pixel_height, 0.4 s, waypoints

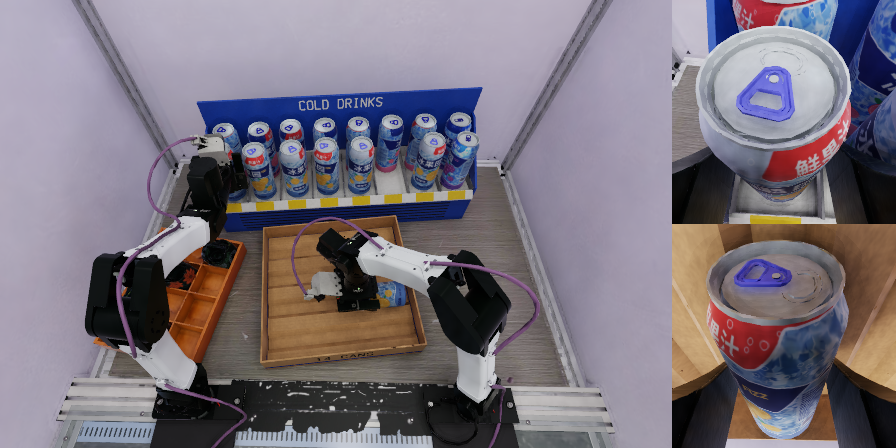R 72 846 338, 1 100 -1, -11 1 99, 64. L -302 679 632, -11 20 97, 99 0 12, 65. Camera 892, -1 83 56, 100 2 0

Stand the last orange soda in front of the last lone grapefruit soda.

R368294058503501503459 L230180186491500501515
